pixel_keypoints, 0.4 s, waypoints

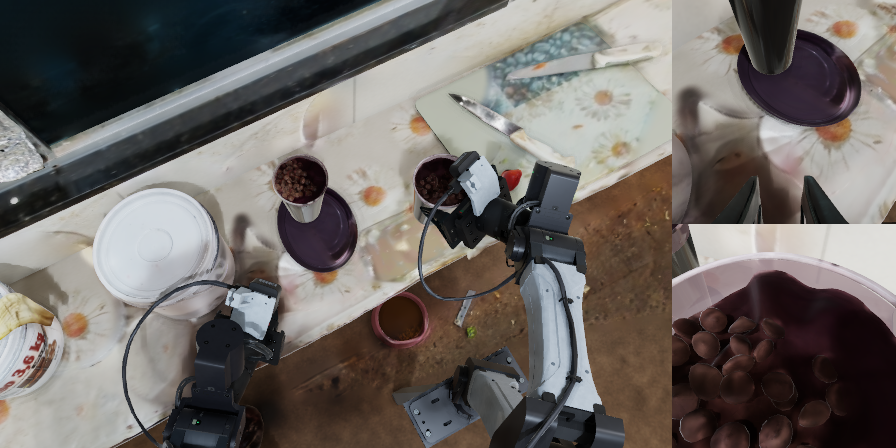R 174 -47 852, -60 -37 71, 69 -69 22, 80. L -107 120 832, 24 -56 79, 95 29 -9, 22. Camera 957, 0 -31 -95

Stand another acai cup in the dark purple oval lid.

R576554501501549495536481497 L402700500444619500421609500
